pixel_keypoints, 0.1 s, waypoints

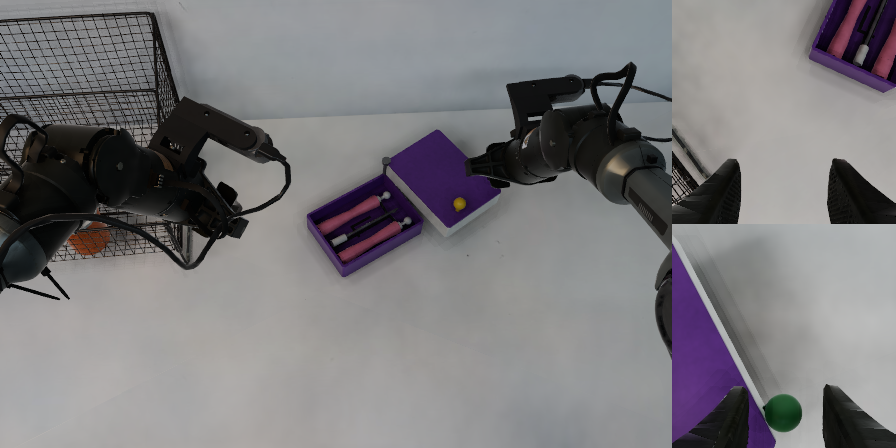R 224 -73 843, -7 7 100, 99 -12 8, 32. L -131 -22 694, 27 12 96, 83 47 -30, 36. Camera 783, 0 -49 -87

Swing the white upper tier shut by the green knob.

R700398508651425507682419506 L321439501399488502363454500
